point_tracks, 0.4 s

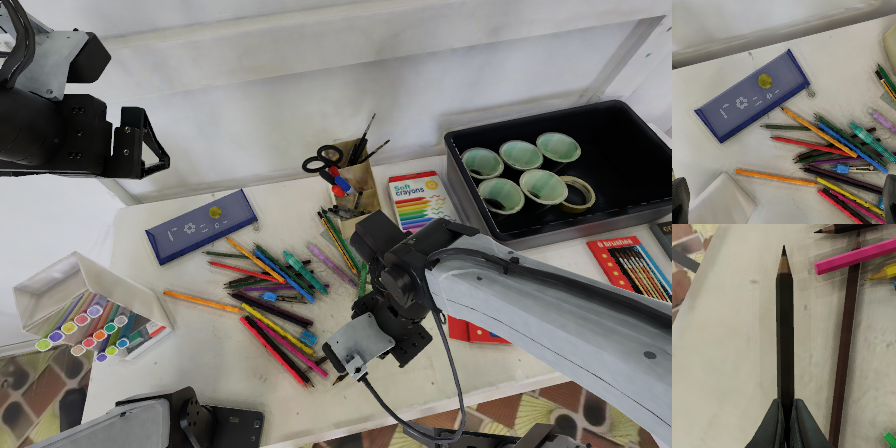R 57 195 474, -24 71 66, -61 -64 46, 7. L -247 -74 343, 7 4 100, 100 3 -7, 98. Camera 567, -4 -51 -86
0: (401.9, 308.3, 0.395)
1: (378.5, 355.7, 0.468)
2: (367.0, 341.5, 0.480)
10: (-11.1, 117.1, 0.223)
11: (167.3, 159.2, 0.339)
12: (68.5, 157.4, 0.347)

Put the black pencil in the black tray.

0: (402.4, 299.7, 0.384)
1: (374.6, 343.6, 0.463)
2: (366.1, 332.9, 0.472)
10: (-11.1, 117.1, 0.223)
11: (167.3, 159.2, 0.339)
12: (68.5, 157.3, 0.347)
